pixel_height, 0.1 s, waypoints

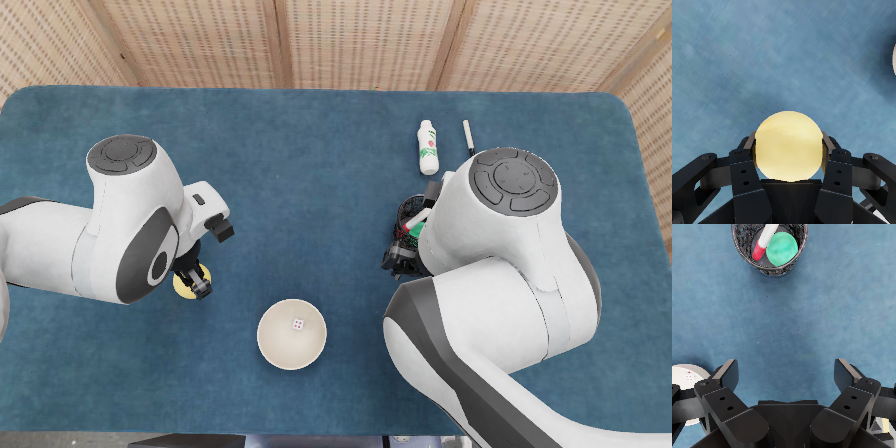R 142 643 160, 0 100 0, 97 0 -26, 85. L -238 737 186, -5 98 -17, 64 -10 -76, 49. Camera 830, 1 93 36, 100 -1 0

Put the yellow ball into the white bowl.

R439277194499499499500 L211287114501500496460
